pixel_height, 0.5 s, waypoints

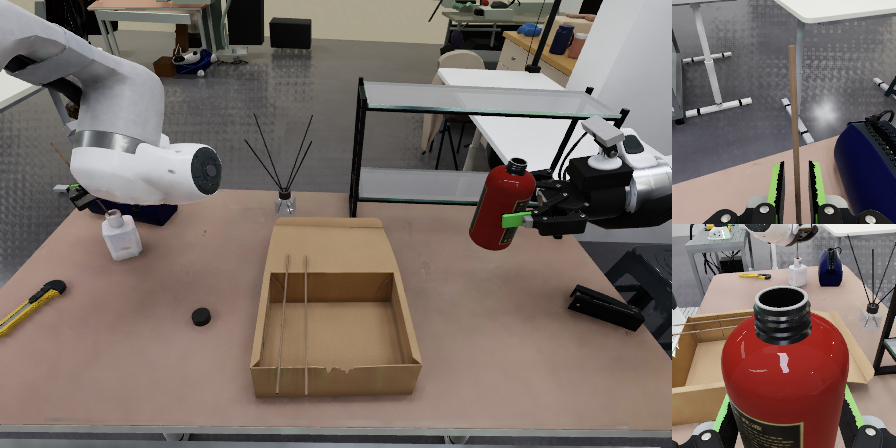R 278 334 476, -96 26 8, 8 0 100, 70. L -461 397 585, -86 35 38, 38 -5 92, 20. Camera 554, 3 62 78, 100 -4 0

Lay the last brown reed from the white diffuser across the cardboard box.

R500206221500500500460 L083186158500500500480
